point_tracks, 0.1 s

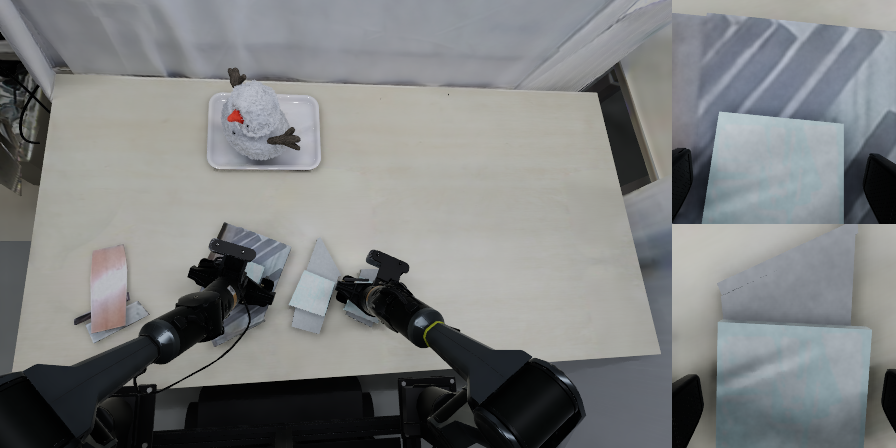R 71 161 845, -9 15 98, 93 38 3, 95. L -192 102 798, 2 -15 99, 95 32 3, 95. Camera 871, 13 -25 -96
0: (380.0, 300.6, 0.727)
1: (344.3, 288.3, 0.844)
2: (393.3, 307.9, 0.847)
10: (224.0, 292.9, 0.679)
11: (268.7, 282.8, 0.799)
12: (215.4, 264.9, 0.796)

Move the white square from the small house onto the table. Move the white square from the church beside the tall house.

0: (379.9, 300.6, 0.727)
1: (344.4, 288.3, 0.844)
2: (393.0, 307.8, 0.847)
10: (224.1, 293.3, 0.684)
11: (267.6, 283.9, 0.804)
12: (214.8, 266.3, 0.801)
